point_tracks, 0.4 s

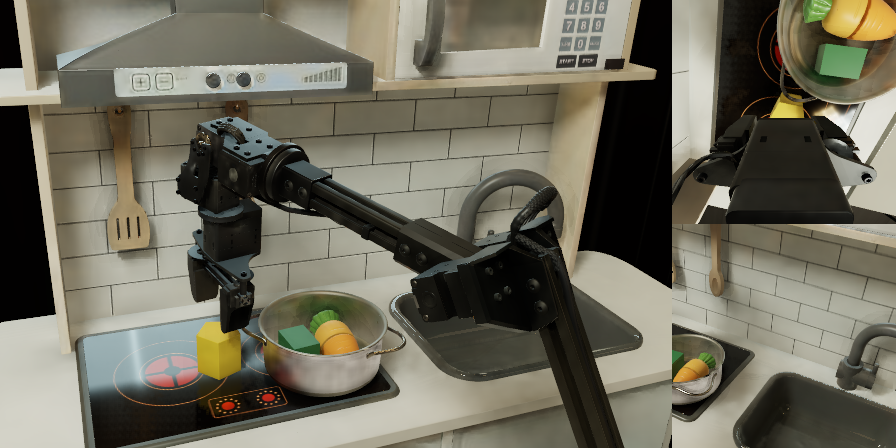R -109 72 665, -7 90 43, 57 39 -72, 50. Camera 396, 3 -92 -39
0: (219.1, 182.7, 0.613)
1: (202.6, 284.8, 0.690)
2: (236.6, 320.6, 0.640)

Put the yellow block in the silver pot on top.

0: (215.7, 199.9, 0.623)
1: (201.2, 301.8, 0.698)
2: (235.2, 336.7, 0.645)
